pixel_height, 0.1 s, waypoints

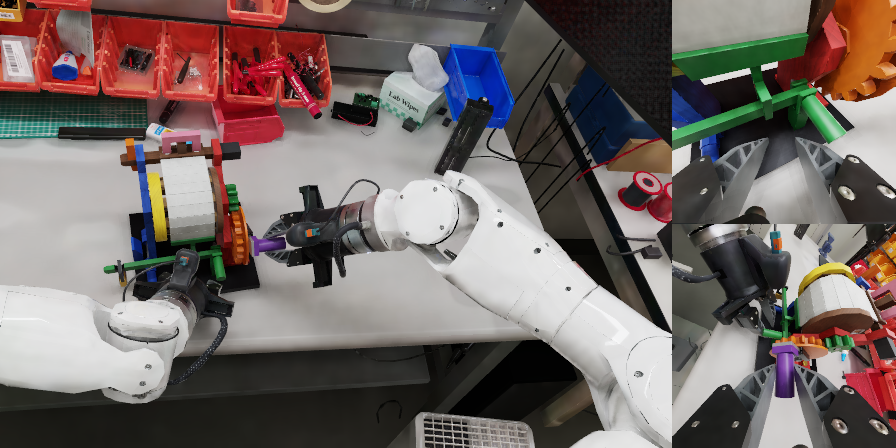R 39 729 497, -67 71 22, -25 -49 84, 20. L -73 837 477, 13 68 72, 99 -2 -16, 30. Camera 858, 15 79 60, 98 -18 0

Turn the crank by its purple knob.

R274244130500501500493 L196288014497500501499
